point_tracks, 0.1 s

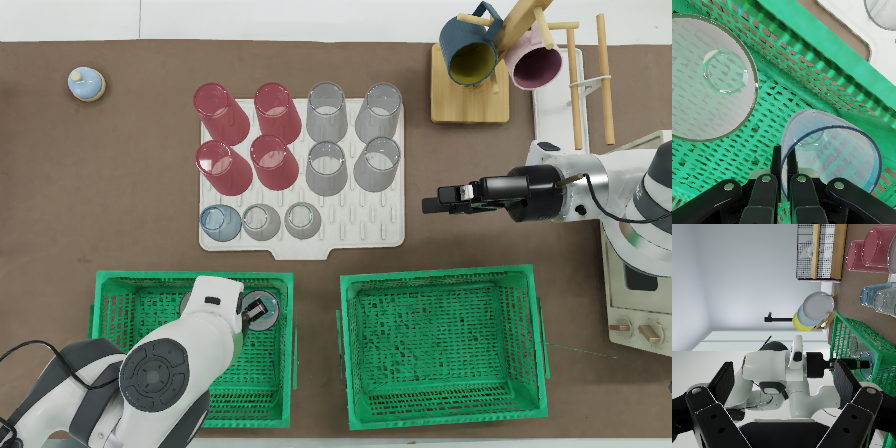R 124 -29 586, -100 8 -3, -2 11 99, 87. L -163 170 784, 6 5 100, 82 -57 -2, 7. Camera 879, 2 -11 -99
0: (518.0, 194.6, 0.589)
1: (439.1, 195.0, 0.533)
2: (420.6, 207.8, 0.639)
10: (223.2, 332.8, 0.665)
11: (250.4, 315.6, 0.784)
12: (238.1, 324.2, 0.785)

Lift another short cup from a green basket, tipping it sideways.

0: (519.4, 192.4, 0.574)
1: (438.2, 192.9, 0.518)
2: (419.7, 206.4, 0.625)
10: (216.3, 334.8, 0.623)
11: (244.0, 317.7, 0.742)
12: (234.1, 324.6, 0.742)
